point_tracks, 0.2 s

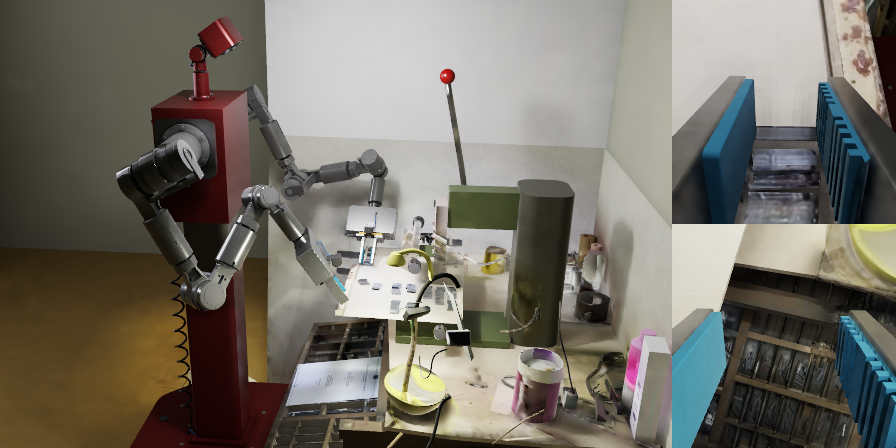R 12 166 1723, 55 76 34, 10 35 -93, 41. L 89 105 2090, -15 90 -41, -98 -7 21, 22. Camera 837, 0 -94 -34
0: (312.8, 255.9, 1.682)
1: (339.6, 287.8, 1.751)
2: (342.3, 298.8, 1.695)
10: (372.2, 223.2, 2.139)
11: (359.6, 259.6, 2.094)
12: (373.9, 260.8, 2.085)

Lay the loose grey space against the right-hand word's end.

0: (312.8, 255.9, 1.682)
1: (339.6, 287.8, 1.752)
2: (342.3, 298.7, 1.695)
10: (372.2, 223.8, 2.140)
11: (359.8, 260.3, 2.095)
12: (373.6, 261.5, 2.086)
